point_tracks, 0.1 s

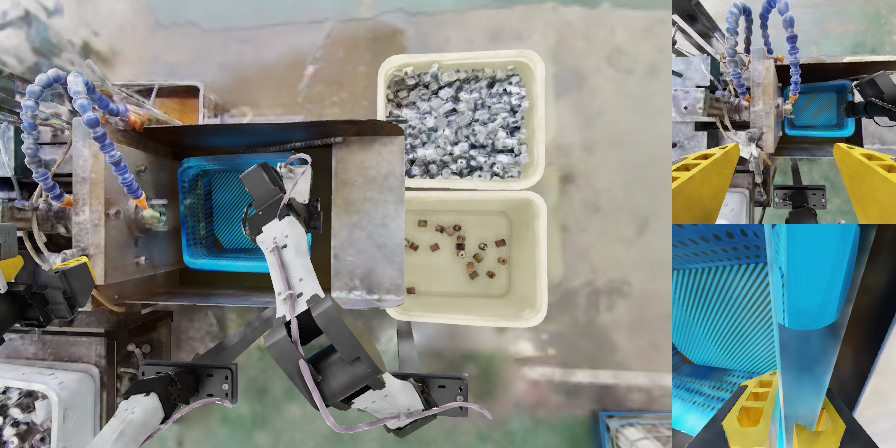R -69 -20 899, 11 -7 99, 99 0 -11, 4. L -392 55 578, 10 -50 86, 99 1 -11, 94. Camera 1022, -13 0 -99
0: (291.1, 217.3, 0.780)
1: (297.8, 214.4, 0.901)
2: (308.9, 214.3, 0.898)
10: (-26.5, 326.7, 0.474)
11: (86.1, 264.9, 0.571)
12: (8.8, 263.4, 0.584)

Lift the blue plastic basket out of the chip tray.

0: (300.4, 218.8, 0.822)
1: (300.1, 220.1, 0.942)
2: (309.1, 220.0, 0.942)
10: (-26.6, 326.8, 0.474)
11: (86.0, 265.0, 0.571)
12: (8.6, 263.4, 0.584)
